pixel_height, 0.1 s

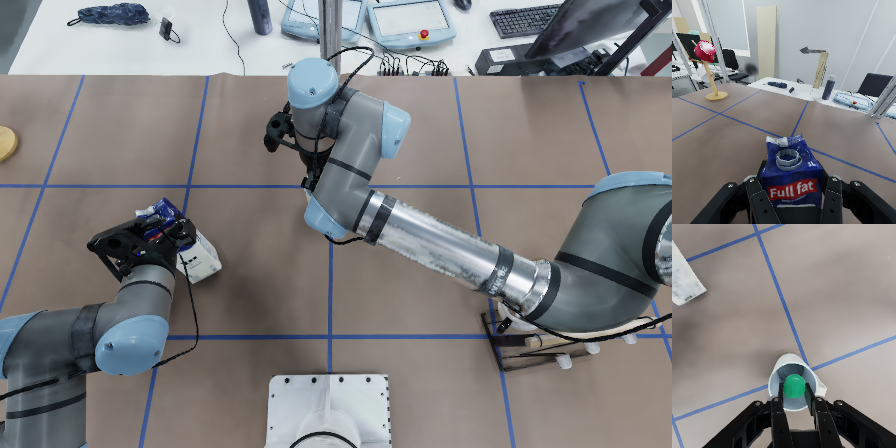R -35 675 363, 0 100 0, 34 0 94, 34. L -356 620 227, -30 57 77, 91 -6 40, 72. Camera 795, 1 94 35, 100 -1 0

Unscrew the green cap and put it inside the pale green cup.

R320183111500500500487 L160218170490500493499
